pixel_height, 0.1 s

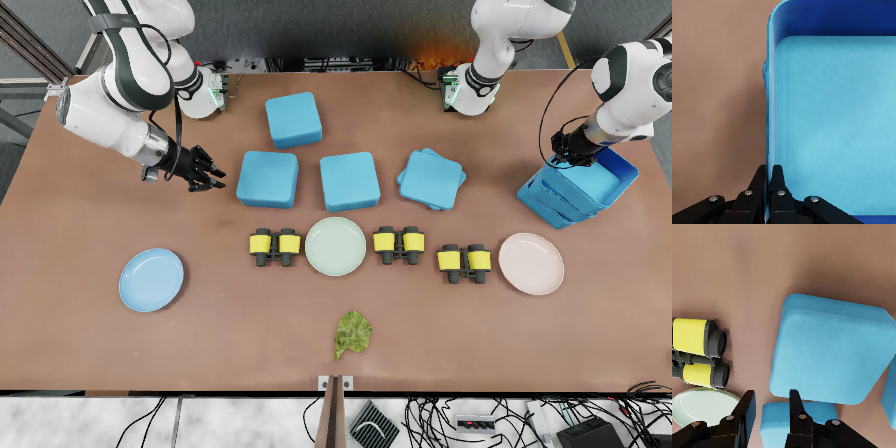R -341 727 393, 46 89 5, -12 0 99, 30. L 660 758 471, 16 98 14, 65 1 -76, 6. Camera 936, -1 94 33, 100 1 0

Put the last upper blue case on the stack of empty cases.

R220180209500500500501 L555162167500499500494
